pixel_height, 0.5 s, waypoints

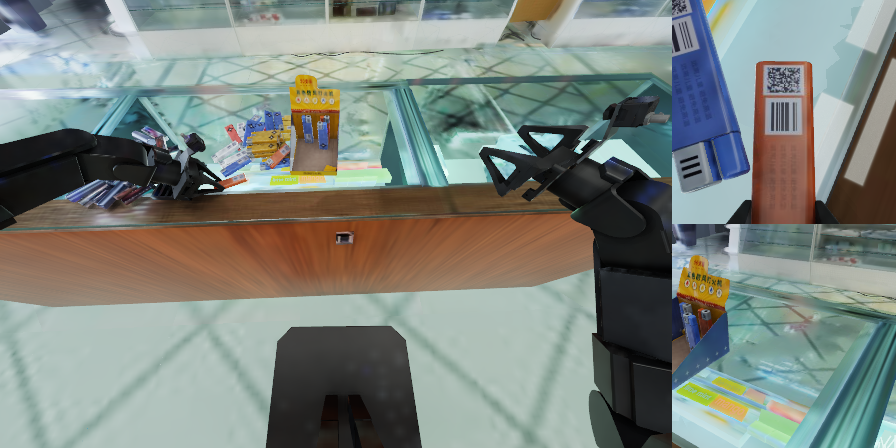R 286 241 293, -53 8 84, 85 0 53, 99. L -302 425 358, 56 77 30, 46 1 -89, 24. Base. Camera 438, 0 87 50, 100 0 0

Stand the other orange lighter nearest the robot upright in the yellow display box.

R508143197 L216186029496500500490 B500500500
